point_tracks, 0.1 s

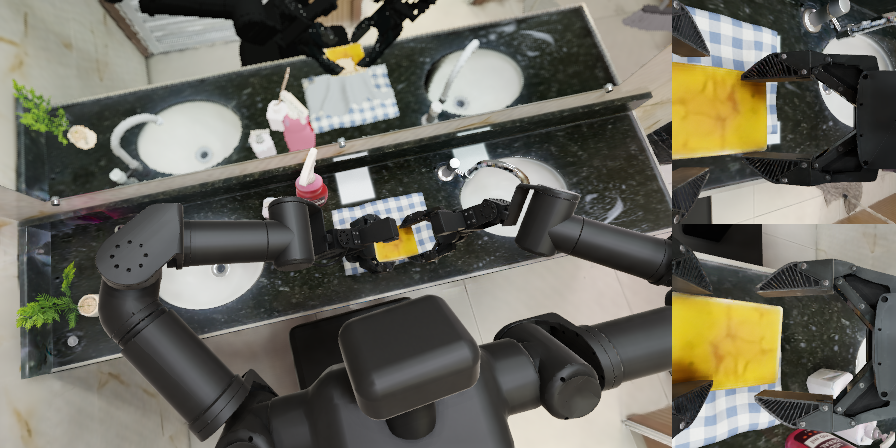R 179 42 922, -62 31 72, -22 -95 22, 77. L 134 51 913, 64 4 77, 21 95 -23, 96. Camera 1029, 0 -23 -97
0: (445.2, 226.1, 0.836)
1: (411.0, 258.9, 0.912)
2: (400.9, 222.6, 0.933)
10: (361.1, 244.0, 0.821)
11: (394.3, 266.2, 0.900)
12: (383.0, 222.2, 0.927)

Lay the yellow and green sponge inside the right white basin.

0: (445.2, 226.1, 0.836)
1: (410.2, 256.4, 0.913)
2: (401.5, 225.1, 0.931)
10: (359.8, 244.2, 0.822)
11: (393.3, 268.7, 0.901)
12: (380.9, 220.3, 0.930)
